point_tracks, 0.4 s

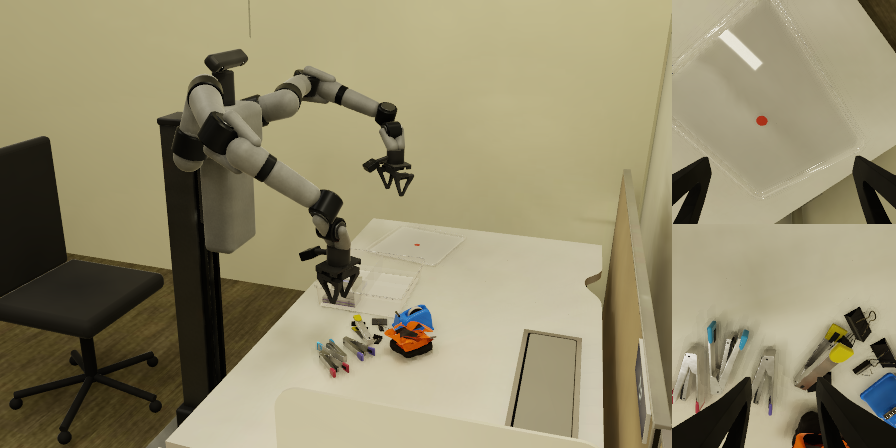R 5 176 1661, 0 93 35, 62 -28 74, 41. L 191 -114 2219, 0 94 34, -42 -31 86, 89. Camera 850, 0 -94 -34
0: (338.5, 250.9, 1.619)
1: (330.5, 300.7, 1.639)
2: (345.8, 291.8, 1.684)
10: (395.5, 153.2, 2.178)
11: (386.5, 184.8, 2.266)
12: (403.0, 193.7, 2.172)

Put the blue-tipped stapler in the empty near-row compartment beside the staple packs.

0: (335.6, 261.3, 1.565)
1: (326.7, 312.4, 1.586)
2: (344.7, 303.4, 1.628)
10: (395.5, 153.3, 2.178)
11: (386.5, 184.8, 2.266)
12: (403.0, 193.7, 2.172)
